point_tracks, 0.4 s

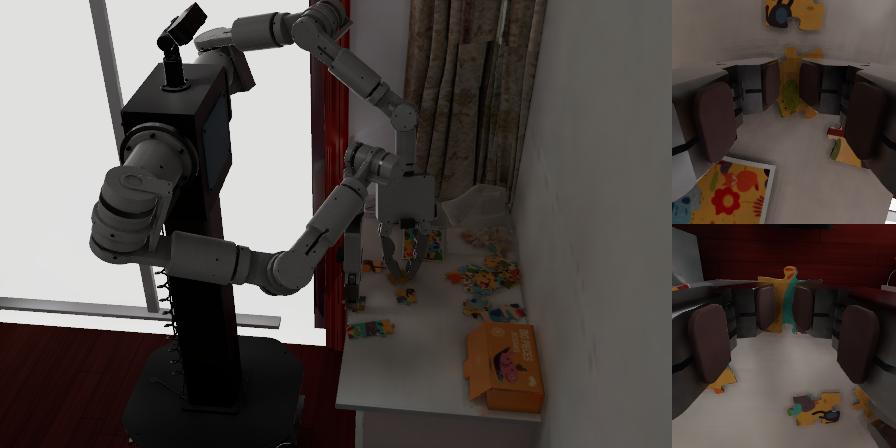R 45 206 1958, 0 82 58, 12 -57 81, 28. L 190 141 2045, 2 97 26, -100 4 -6, 28. Camera 1284, 0 -83 -56
0: (353.5, 266.2, 1.888)
1: (352.0, 307.7, 1.938)
2: (353.8, 295.8, 1.977)
10: (404.5, 233.2, 2.014)
11: (395.8, 275.3, 2.043)
12: (413.1, 274.5, 2.046)

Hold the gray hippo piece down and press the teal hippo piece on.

0: (352.8, 264.7, 1.885)
1: (351.1, 307.2, 1.932)
2: (353.1, 293.6, 1.976)
10: (404.5, 233.2, 2.014)
11: (395.8, 275.3, 2.043)
12: (413.0, 274.6, 2.046)
